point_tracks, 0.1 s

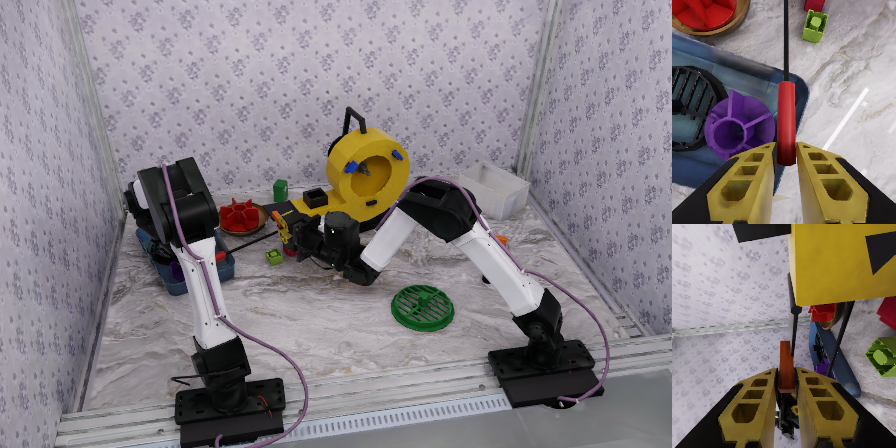R -126 -3 1394, -74 -42 52, -9 84 54, 14. L -310 86 1358, 35 53 77, 73 37 -58, 18. Camera 941, 0 -81 -58
0: (319.3, 245.3, 1.331)
1: (281.8, 216.6, 1.385)
2: (281.2, 228.8, 1.403)
10: (168.5, 234.9, 1.265)
11: (203.7, 265.6, 1.347)
12: (193.8, 258.8, 1.369)

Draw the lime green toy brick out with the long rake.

0: (319.9, 244.1, 1.332)
1: (282.0, 218.1, 1.389)
2: (281.7, 225.4, 1.400)
10: (177.1, 231.2, 1.264)
11: (208.7, 260.0, 1.353)
12: (203.2, 256.3, 1.364)
